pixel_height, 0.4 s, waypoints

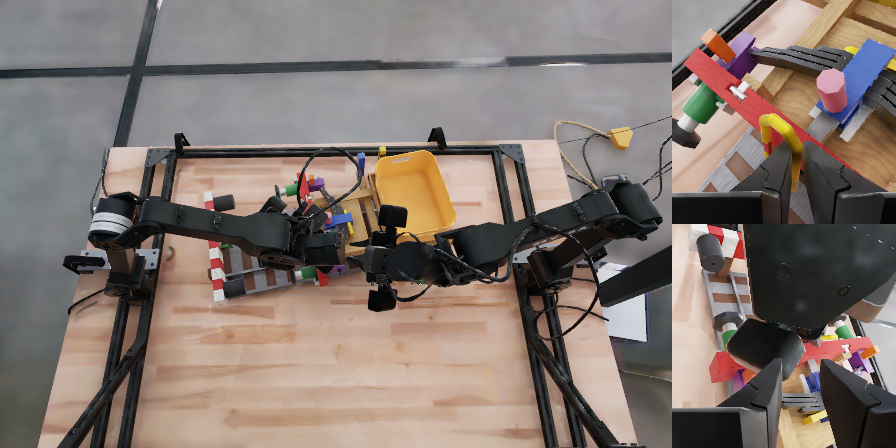R 24 785 312, -77 52 37, 13 -45 89, 19. L -71 878 412, 18 73 66, 77 32 -55, 6. Camera 1017, -1 90 43, 100 1 0

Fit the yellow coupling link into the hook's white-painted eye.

R355251232500501500502 L310225138499500505494
